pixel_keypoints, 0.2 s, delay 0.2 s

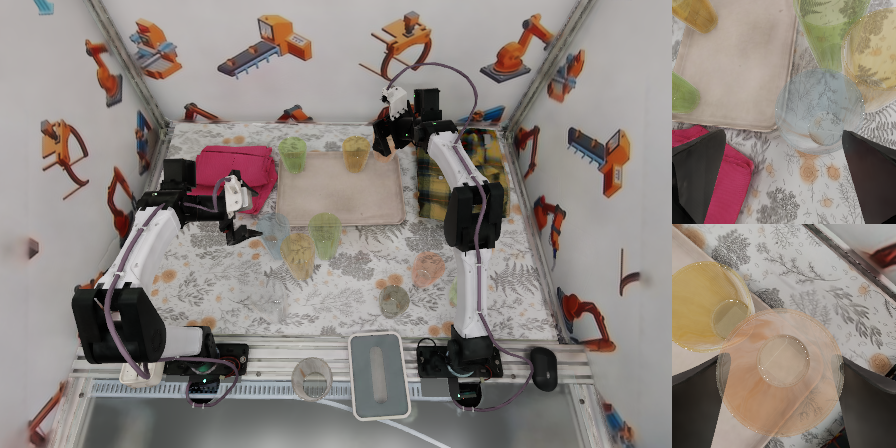R 146 -251 1078, -54 -25 80, 74 -59 32, 83. L -193 -26 885, 85 -2 52, 17 96 -23, 95. Camera 946, 0 -48 -88

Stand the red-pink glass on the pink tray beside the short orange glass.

R579379506542385511557369500 L368491488423529480419457489
